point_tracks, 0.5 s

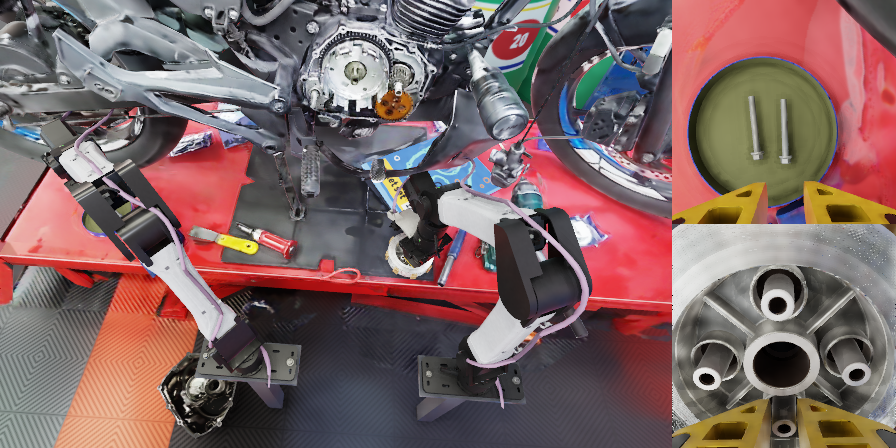R 193 81 921, -2 51 86, 82 -48 30, 11. L -560 -74 937, -36 21 91, 68 -61 41, 16. Camera 856, 1 -55 -84
0: (429.6, 233.4, 0.817)
1: (413.0, 261.6, 0.916)
2: (423.1, 254.8, 0.925)
10: (92.3, 176.8, 0.828)
11: (109.4, 188.6, 0.944)
12: (95.6, 197.3, 0.929)

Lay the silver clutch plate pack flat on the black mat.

0: (428.6, 233.3, 0.825)
1: (414.3, 260.5, 0.924)
2: (420.6, 256.2, 0.931)
10: (92.2, 176.8, 0.827)
11: (109.5, 188.5, 0.944)
12: (95.5, 197.3, 0.929)
